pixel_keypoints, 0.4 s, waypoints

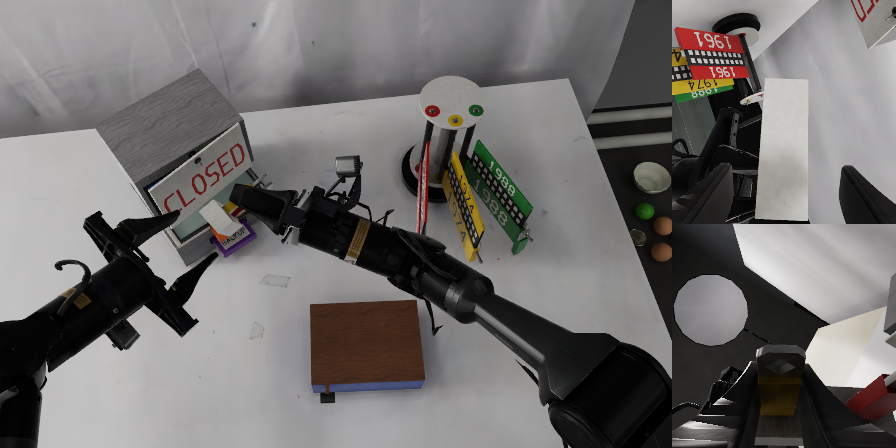R -108 -34 692, -93 -36 1, 1 0 100, 19. L -176 21 683, 57 -49 66, -67 -74 3, 60. Camera 944, -2 -47 -88

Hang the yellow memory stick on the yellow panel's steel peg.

R503512500409458514412459486 L309579545359464546406539548
